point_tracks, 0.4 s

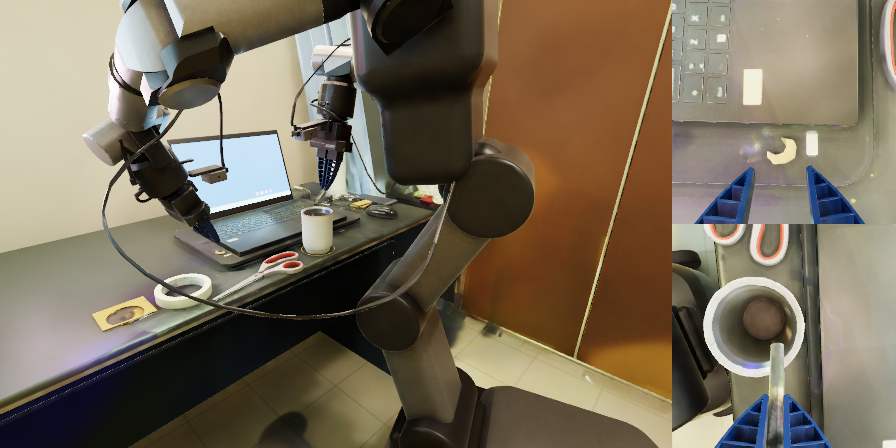R -25 -97 906, -16 97 21, -67 -26 70, 9. L -284 30 824, 32 70 64, 75 22 -62, 31. Camera 378, 0 -94 -35
0: (333.5, 135.6, 0.881)
1: (329.9, 185.9, 0.896)
2: (322.3, 183.7, 0.916)
10: (178.6, 197.5, 0.748)
11: (216.4, 240.2, 0.808)
12: (204.2, 234.6, 0.840)

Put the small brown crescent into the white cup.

0: (331.0, 136.3, 0.865)
1: (327.3, 187.1, 0.884)
2: (321.9, 185.7, 0.898)
10: (178.8, 197.5, 0.748)
11: (216.5, 240.2, 0.808)
12: (204.3, 234.6, 0.840)
